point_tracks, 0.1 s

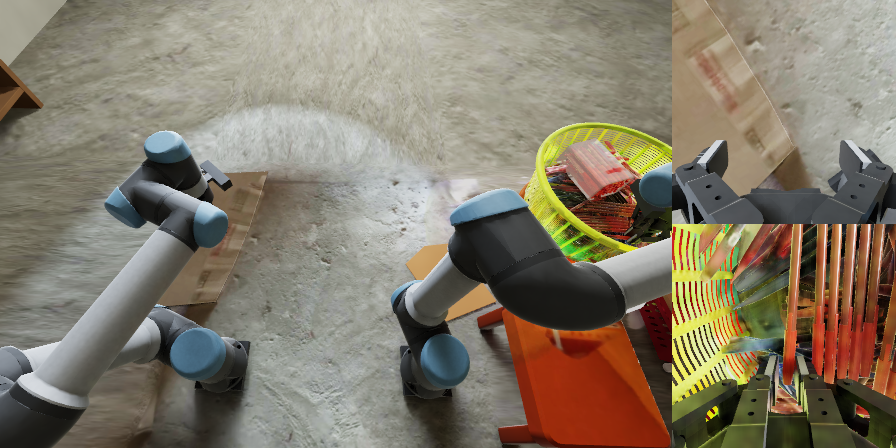R 759 28 819, 7 56 82, 14 -82 55, 14. L -337 -4 884, 0 52 85, 73 58 -36, 85. Camera 1077, 0 -51 -86
0: (671.9, 206.6, 0.720)
1: (637.2, 240.9, 0.810)
2: (632.2, 229.6, 0.829)
10: (196.9, 196.7, 0.782)
11: (224.7, 234.0, 0.865)
12: (202.0, 211.7, 0.903)

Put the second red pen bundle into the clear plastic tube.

0: (671.5, 208.1, 0.722)
1: (636.7, 241.9, 0.812)
2: (632.0, 231.1, 0.830)
